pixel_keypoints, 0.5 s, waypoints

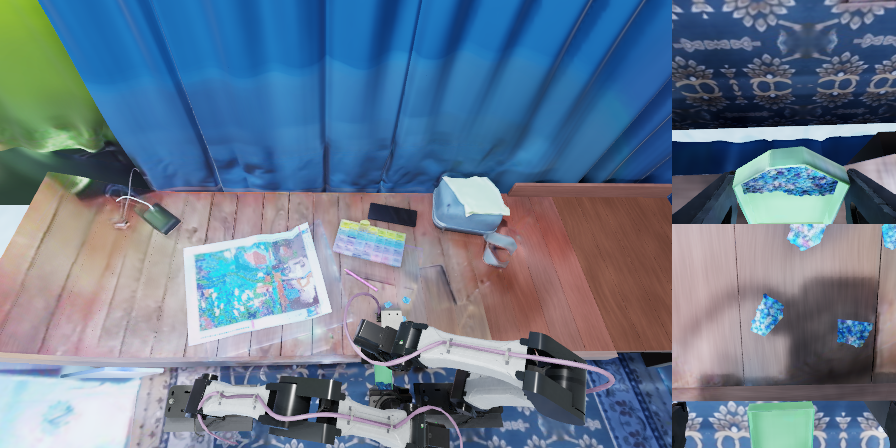R 130 323 910, -3 31 95, 100 1 3, 90. L 127 435 920, -5 -6 100, -100 -2 -5, 46. Camera 993, 3 -53 -85

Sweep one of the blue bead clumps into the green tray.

R558685503530684502569683503 L559788497539746498559746496
